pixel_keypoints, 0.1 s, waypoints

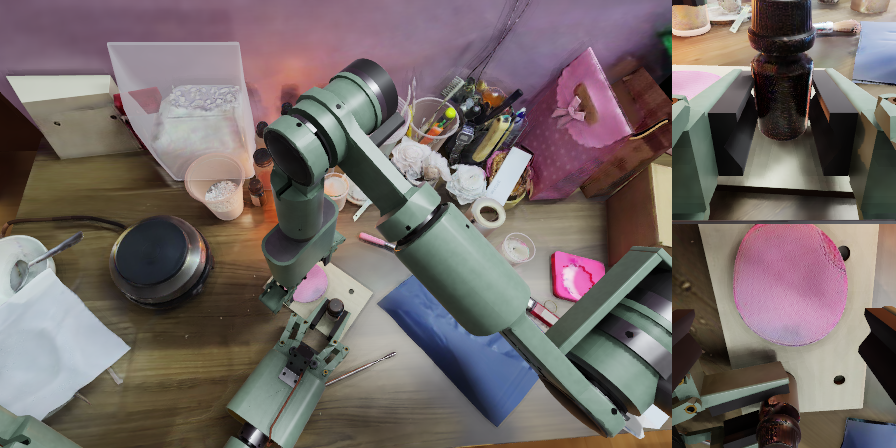R -49 86 587, -5 43 90, 65 -67 36, 73. L -6 143 593, 49 -62 61, 85 50 -18, 24. Camera 626, 5 -42 -91

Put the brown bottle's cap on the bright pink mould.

R474546463456620471495557469 L453732500505643501487625498
